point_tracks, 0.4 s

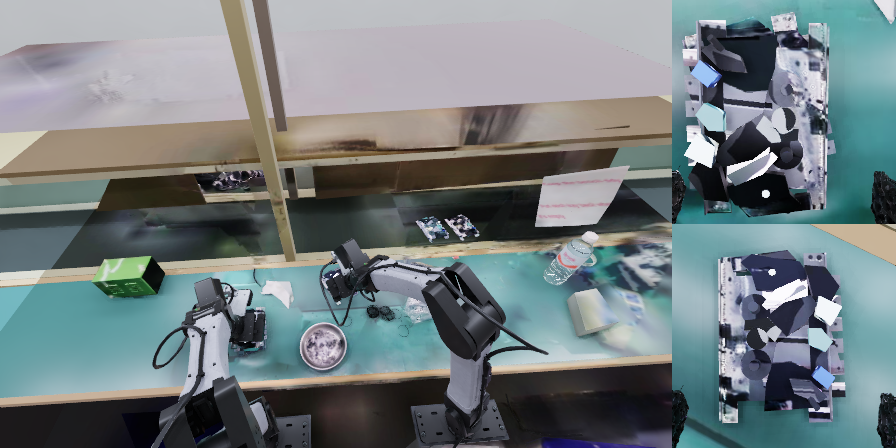R 31 189 912, -23 30 93, 87 -36 33, 94. L -247 288 791, 6 40 92, 100 -4 -4, 93. Camera 854, -3 -69 -72
0: (357.1, 279.3, 0.800)
1: (329.9, 291.9, 0.893)
2: (361.2, 276.4, 0.930)
10: (227.9, 326.4, 0.681)
11: (265.8, 329.0, 0.789)
12: (225.1, 330.1, 0.793)

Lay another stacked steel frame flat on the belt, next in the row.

0: (357.0, 281.3, 0.806)
1: (330.5, 293.6, 0.900)
2: (361.7, 278.3, 0.935)
10: (226.1, 328.8, 0.674)
11: (263.5, 331.4, 0.783)
12: (221.7, 333.0, 0.784)
